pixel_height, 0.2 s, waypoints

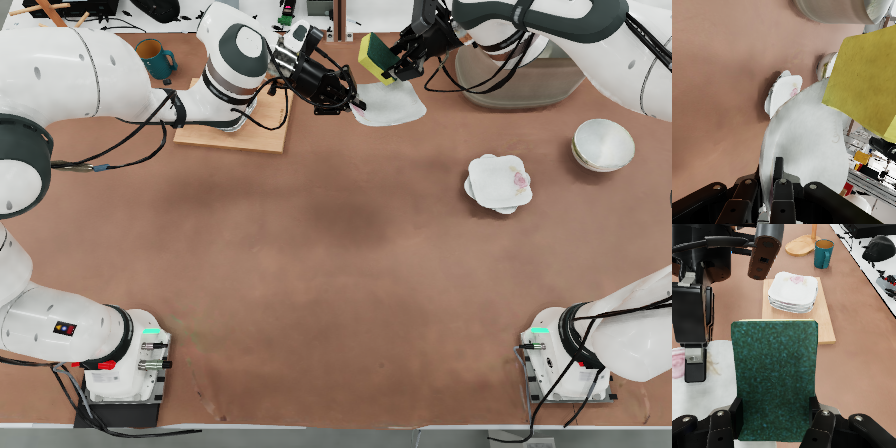R 107 700 646, -69 72 12, 16 -1 99, 54. L 44 734 559, 83 55 -14, 56 -80 20, 10. Camera 1032, -1 93 36, 100 1 0

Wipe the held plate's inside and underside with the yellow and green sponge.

R409057379499500501459 L358108293481491498490
